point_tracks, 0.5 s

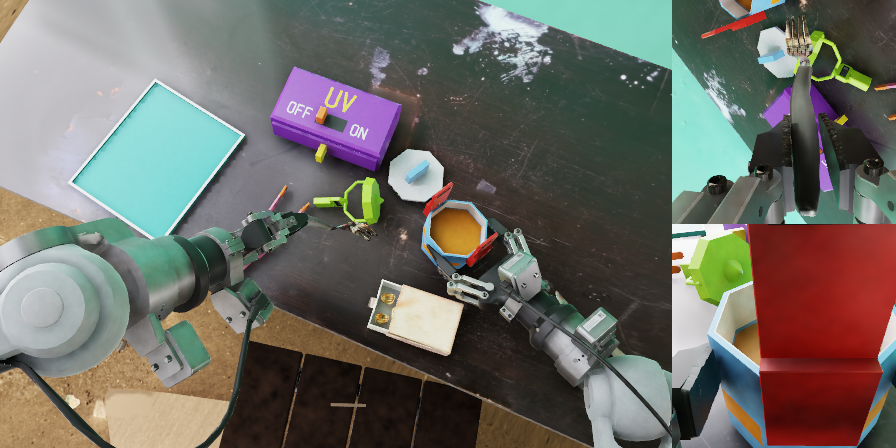R 159 10 858, -58 -64 50, 79 -58 18, 78. L -46 -2 703, 52 -25 82, -71 41 58, 15. Camera 863, 0 -29 -96
0: (516.4, 291.8, 0.797)
1: (424.8, 252.4, 0.849)
2: (479.2, 210.3, 0.867)
10: (223.7, 253.1, 0.605)
11: (284.8, 228.7, 0.713)
12: (305.8, 215.8, 0.693)

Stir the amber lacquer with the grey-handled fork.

0: (516.5, 291.8, 0.797)
1: (430.1, 248.4, 0.851)
2: (474.4, 214.2, 0.865)
10: (297.0, 265.0, 0.574)
11: (346.1, 233.1, 0.682)
12: (362.3, 230.6, 0.672)
